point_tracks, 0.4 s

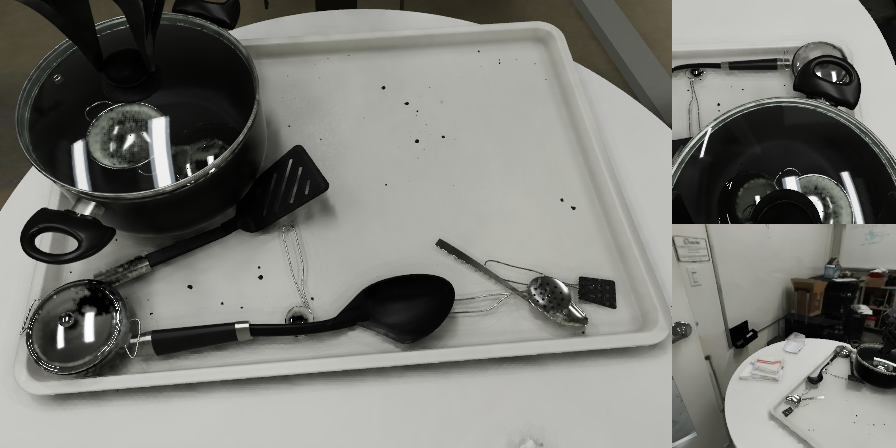R -202 -159 495, 1 91 42, -100 3 -2, 43. Camera 539, -1 -45 -89
0: (100.2, -86.3, 0.445)
1: (159.0, 58.1, 0.495)
2: (92.5, 59.3, 0.494)

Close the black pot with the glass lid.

0: (106.1, -75.8, 0.454)
1: (142.1, 64.9, 0.506)
2: (121.6, 65.4, 0.506)
